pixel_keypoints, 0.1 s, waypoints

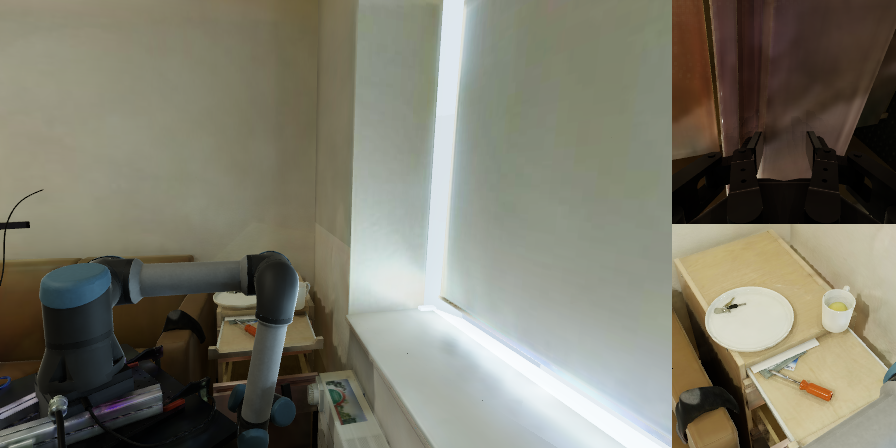R -293 643 1220, -48 28 83, 19 96 -22, 39. Camera 540, 2 -99 -13

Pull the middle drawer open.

R431775473421756474423778475
